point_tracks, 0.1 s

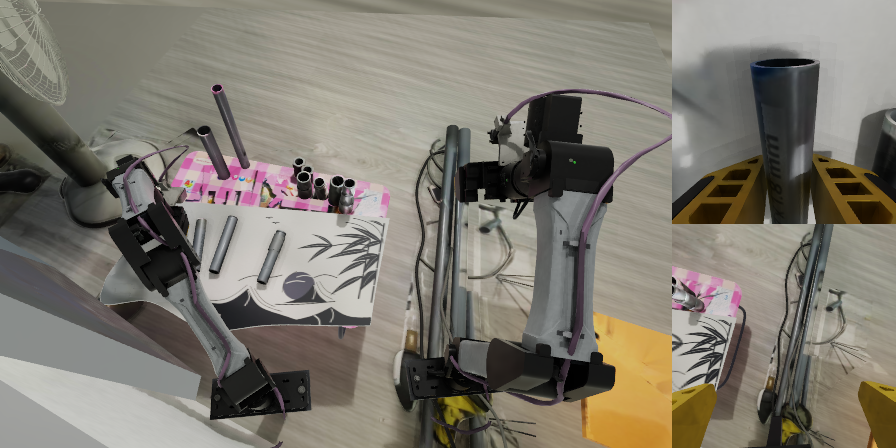R 282 -70 696, 0 -2 100, 100 -5 0, 94. L -419 22 1009, 2 49 87, 100 2 -4, 26. Camera 904, -2 -48 -88
0: (526.0, 178.9, 0.576)
1: (461.6, 186.7, 0.696)
2: (525.5, 183.6, 0.695)
10: (155.2, 208.0, 0.905)
11: (183.7, 232.6, 1.009)
12: (166.2, 232.3, 1.010)

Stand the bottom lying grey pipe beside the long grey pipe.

0: (526.0, 178.9, 0.576)
1: (461.5, 186.8, 0.696)
2: (525.5, 183.6, 0.695)
10: (154.6, 197.4, 0.881)
11: (179.3, 217.4, 0.993)
12: (171.5, 217.3, 0.993)
